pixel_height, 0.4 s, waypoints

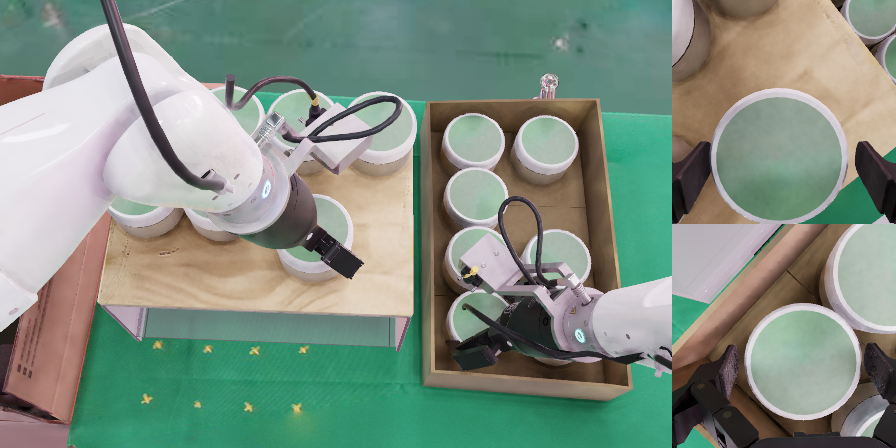R 182 914 250, -26 93 27, 74 1 68, 96. L -21 742 299, 21 95 22, 75 -1 -66, 96. Camera 969, 0 92 39, 100 0 0

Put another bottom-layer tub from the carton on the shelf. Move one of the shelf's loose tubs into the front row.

R477321054500500500474 L316235226501500499474
